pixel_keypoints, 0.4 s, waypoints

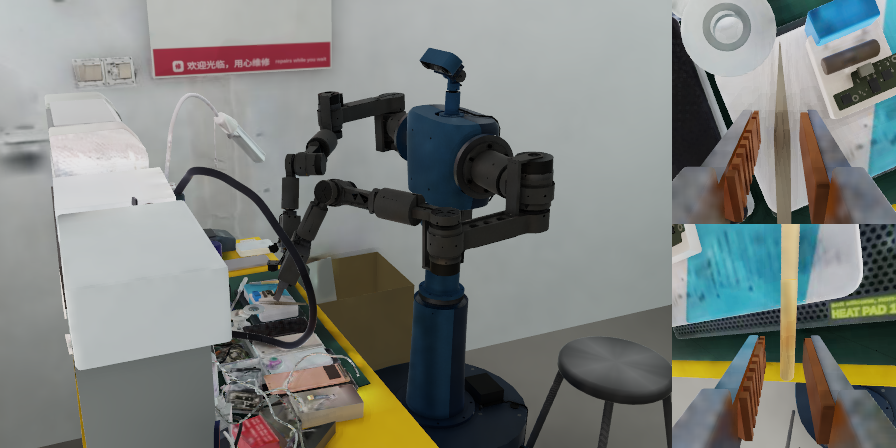R -128 130 1883, -3 100 -5, -16 4 99, 17. L -144 173 1753, -41 85 33, 2 -35 94, 18. Camera 833, 0 -94 -34

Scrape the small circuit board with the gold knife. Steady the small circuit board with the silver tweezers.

R462474505458540503457541499 L471512484451570483450578487
